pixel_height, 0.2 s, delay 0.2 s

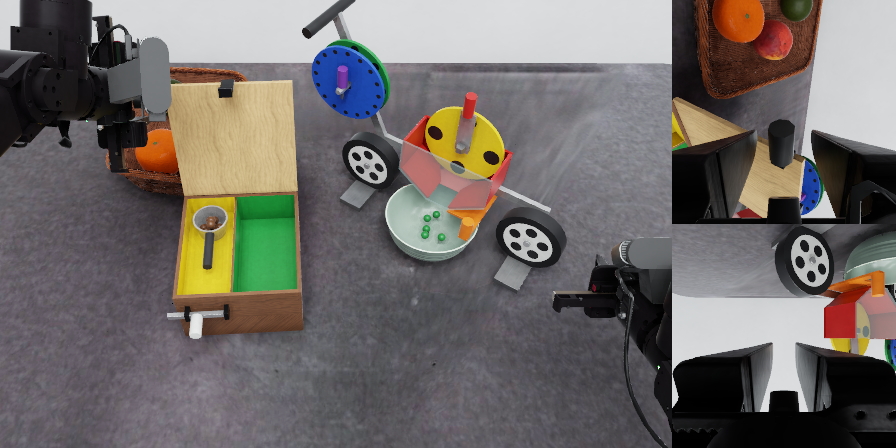R 321 575 413, 0 42 91, -100 1 0, 19. L -231 500 604, 21 66 72, -5 -73 68, 43. Camera 753, 1 78 63, 100 -1 0

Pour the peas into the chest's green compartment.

R541254157489489484510 L117104277500500500502
